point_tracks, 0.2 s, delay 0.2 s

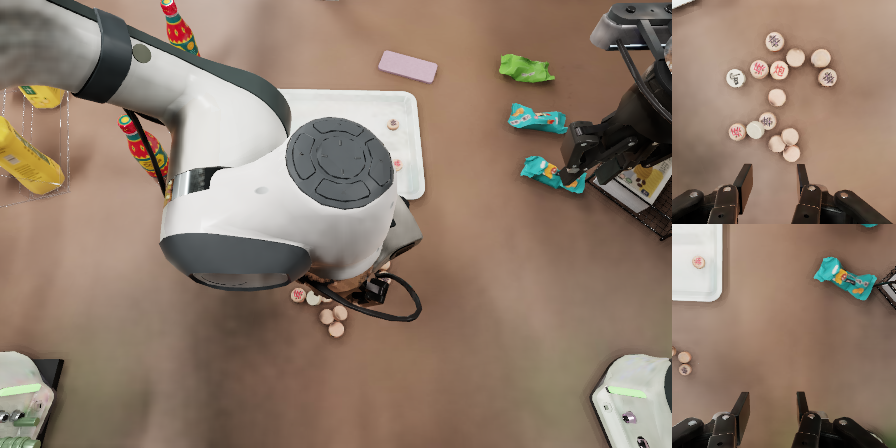R 319 -63 494, -3 41 91, 100 -2 4, 42. L -4 99 567, -2 41 91, 95 30 -12, 41. Camera 700, 2 -41 -91
0: (662.3, 110.8, 0.384)
1: (563.6, 174.7, 0.493)
2: (611.3, 174.0, 0.495)
10: (334.1, 267.0, 0.458)
11: (352.9, 299.2, 0.564)
12: (313.4, 285.6, 0.571)

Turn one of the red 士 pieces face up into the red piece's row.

0: (662.3, 110.6, 0.384)
1: (563.8, 174.7, 0.493)
2: (611.3, 173.9, 0.495)
10: (340.6, 253.0, 0.521)
11: (357.0, 282.3, 0.628)
12: (319.9, 274.1, 0.632)
